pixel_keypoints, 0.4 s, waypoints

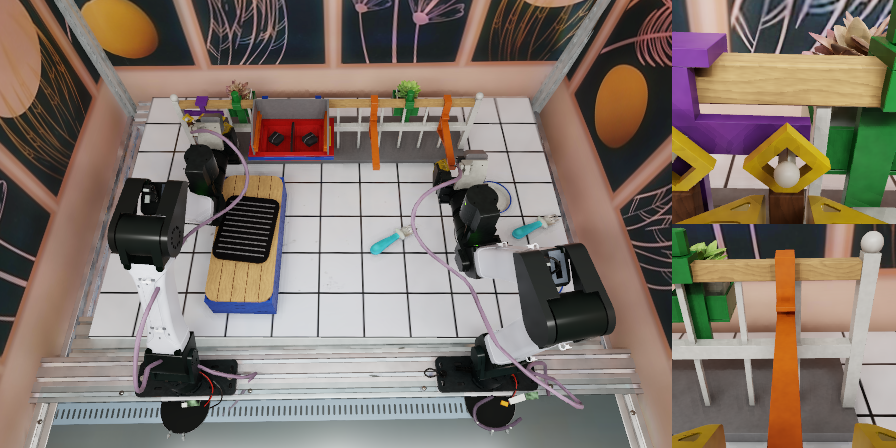R 263 -130 961, 0 -82 57, 100 -1 0, 48. L -274 -230 1051, 2 -86 51, 100 0 -3, 11. Camera 945, 0 -48 -88

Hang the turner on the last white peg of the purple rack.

R629477500603412500637411500 L378415503391355503383356502
